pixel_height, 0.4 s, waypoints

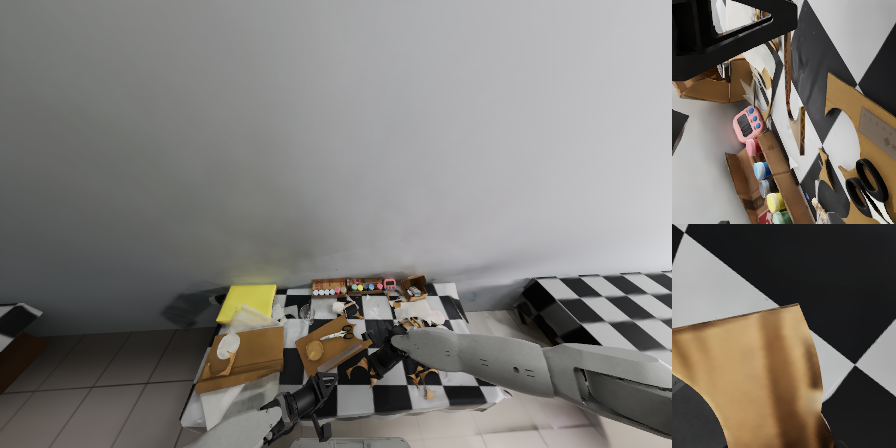R 138 857 181, -35 92 -20, 79 40 47, 32. L -7 795 146, 77 41 48, -36 91 -21, 31. Base. Camera 973, 0 64 77, 100 0 0

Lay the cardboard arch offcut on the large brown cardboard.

R373371118500500501494 L333380178500500500501 B500500500
